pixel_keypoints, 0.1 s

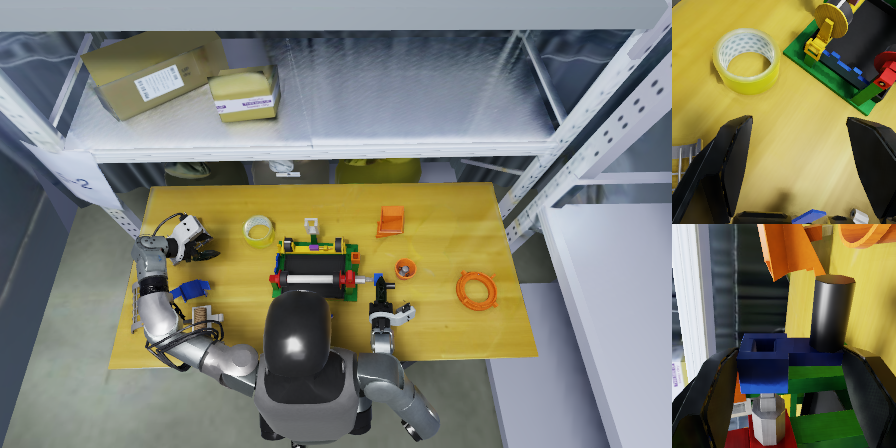R 124 172 1049, 6 -78 62, 6 62 78, 55. L -331 58 997, 63 -1 78, 57 69 -45, 55. Camera 1116, 2 -46 -89

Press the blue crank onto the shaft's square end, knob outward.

R543653502542587516542596487 L333536500382545502372519498
